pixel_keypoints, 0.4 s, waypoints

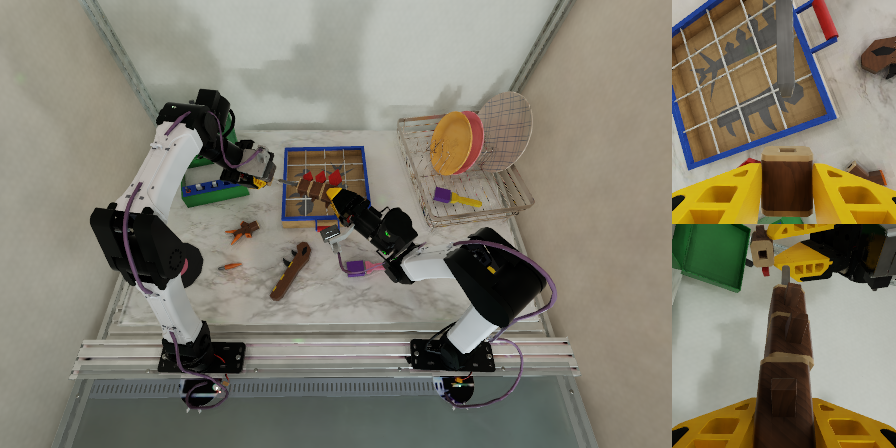R -10 -69 763, -76 -63 17, -2 -24 -97, 22. L -178 -116 785, 55 31 78, -30 94 -16, 25. Camera 854, 2 -51 -86

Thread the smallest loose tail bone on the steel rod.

R534503503497456490497453518 L388396483427436488430425482
